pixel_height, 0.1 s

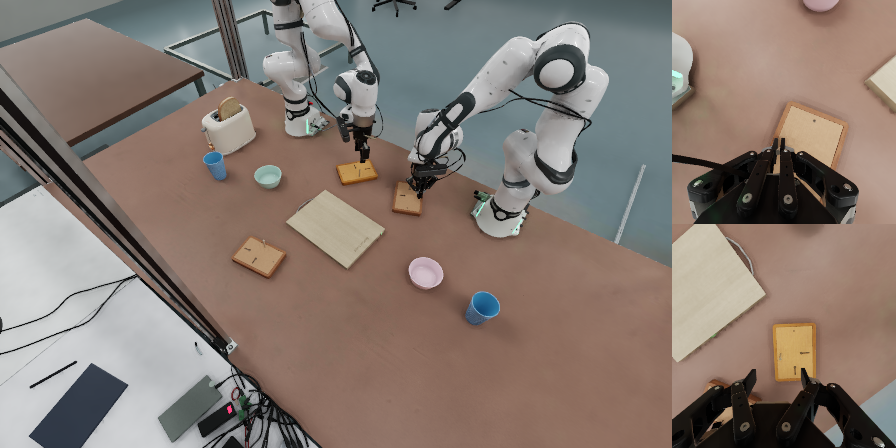R 96 912 1053, -1 100 3, -24 -3 97, 74. L 348 1013 919, 4 95 -31, -99 -1 -15, 8. Camera 1056, -1 80 60, 100 1 0

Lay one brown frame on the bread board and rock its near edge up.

R360156145500500500499 L421192065500501499492
